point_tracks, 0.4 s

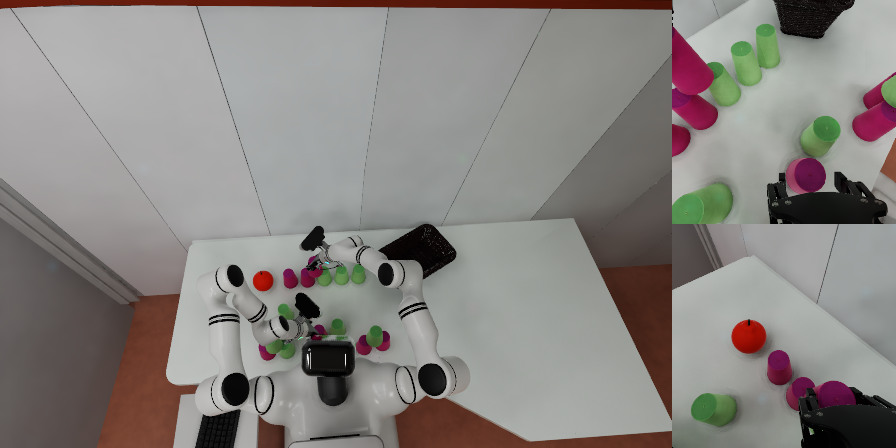R -83 142 1415, -38 23 90, 59 -69 42, 45. L -72 374 1337, 30 26 92, 70 60 -40, 61. Camera 1431, -2 -54 -84
0: (325.1, 257.2, 1.307)
1: (308.3, 268.3, 1.401)
2: (319.0, 255.6, 1.428)
10: (302.5, 329.6, 1.227)
11: (323.4, 338.0, 1.321)
12: (307.9, 321.8, 1.354)

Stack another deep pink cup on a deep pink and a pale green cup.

0: (324.9, 258.3, 1.314)
1: (308.9, 268.4, 1.410)
2: (318.3, 257.4, 1.434)
10: (306.3, 330.5, 1.256)
11: (326.4, 338.7, 1.350)
12: (311.6, 323.1, 1.382)
